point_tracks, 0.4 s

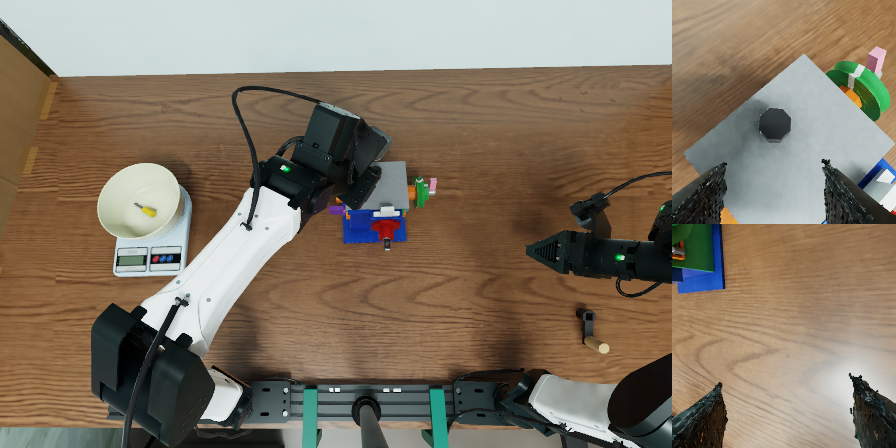R 362 48 671, -55 -3 84, 83 14 54, 57. L 49 -89 674, 47 -17 87, 74 61 -28, 38. Camera 799, -4 -34 -94
0: (623.8, 259.0, 0.570)
1: (531.0, 249.4, 0.650)
2: (554.6, 253.8, 0.692)
10: (331.2, 177.5, 0.570)
11: (376.6, 182.8, 0.666)
12: (351.2, 163.8, 0.682)

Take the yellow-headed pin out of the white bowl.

0: (669.0, 277.6, 0.580)
1: (575.6, 277.7, 0.675)
2: (603.9, 300.3, 0.691)
10: (269.9, 178.2, 0.558)
11: (315.0, 173.2, 0.665)
12: (280.9, 166.6, 0.678)
